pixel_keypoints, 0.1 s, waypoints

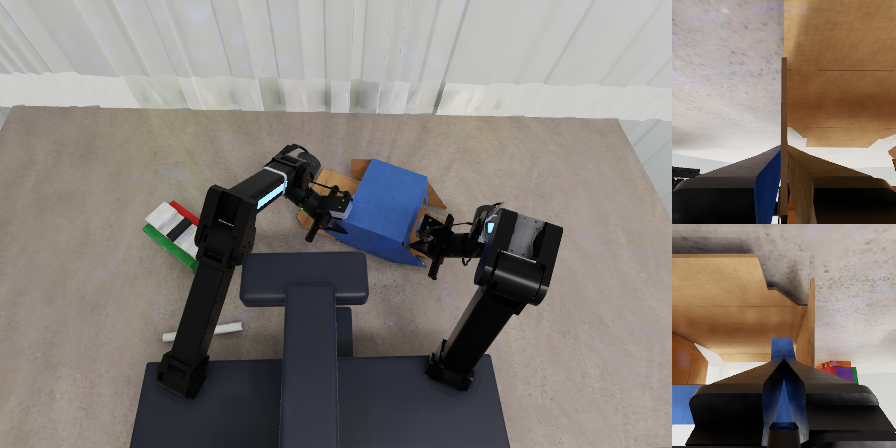R 195 56 971, -72 5 70, -39 80 -46, 0. L 19 17 995, 69 59 42, 39 -79 46, 2. Camera 945, 1 -49 -87

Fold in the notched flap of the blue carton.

R621533506578528506576537506 L474468501508507501506514505
